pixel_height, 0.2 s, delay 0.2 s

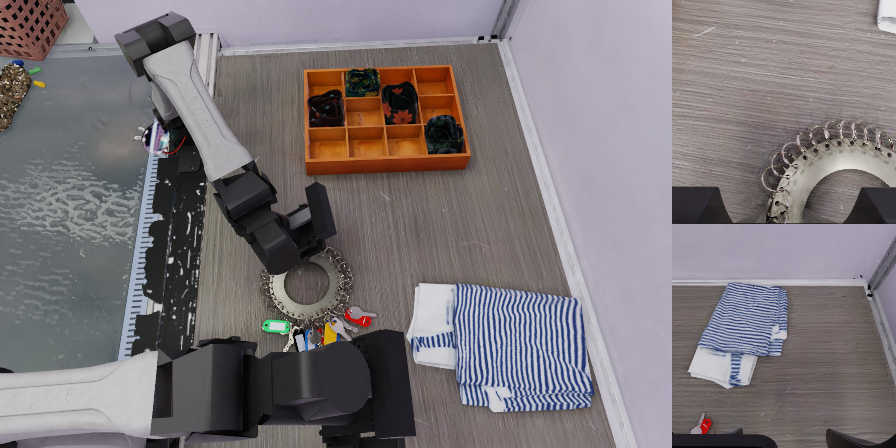R 44 605 59, 75 66 4, 5 0 -100, 73. L -70 817 350, 56 82 14, 22 2 -98, 31. Camera 832, 0 89 45, 100 0 0

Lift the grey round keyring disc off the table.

R373403226 L301254014500500500469
